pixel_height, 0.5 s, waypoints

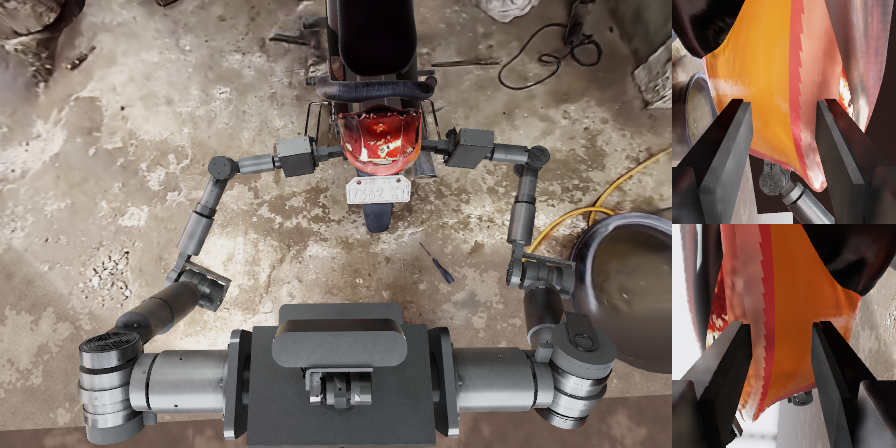R 225 979 541, -99 -1 11, -1 100 8, 23. L -5 981 526, 99 -1 16, 0 -100 -8, 24. Camera 1682, -1 95 31, 100 1 0

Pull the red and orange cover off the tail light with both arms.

R424148700504500500496 L339154698504501500496
